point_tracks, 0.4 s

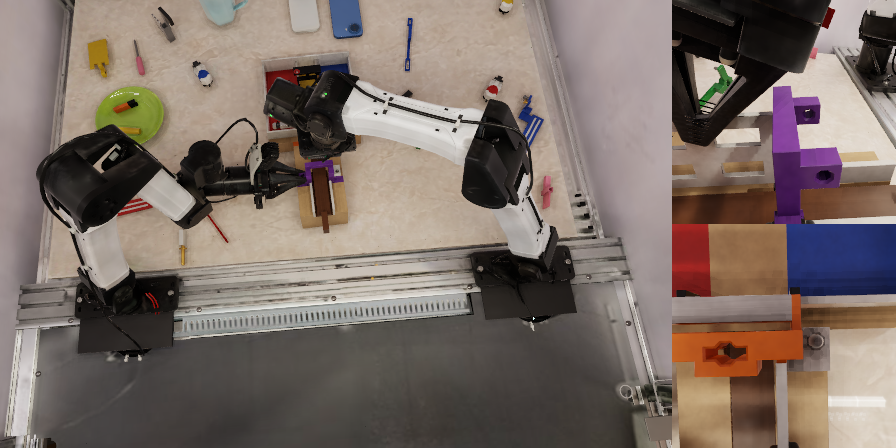R -19 -155 892, -2 3 100, 99 -12 3, 4. L -74 -93 896, 99 -7 16, 13 91 -41, 13. Camera 912, 0 -28 -96
0: (326.4, 131.5, 0.772)
1: (320.3, 146.5, 0.892)
2: (332.2, 145.2, 0.893)
10: (237.6, 180.6, 0.877)
11: (299.8, 184.6, 0.889)
12: (298.2, 170.4, 0.903)

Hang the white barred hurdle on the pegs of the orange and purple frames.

0: (327.2, 133.6, 0.778)
1: (321.9, 148.1, 0.897)
2: (331.9, 147.0, 0.898)
10: (237.6, 180.6, 0.877)
11: (299.5, 181.9, 0.892)
12: (298.6, 173.1, 0.900)
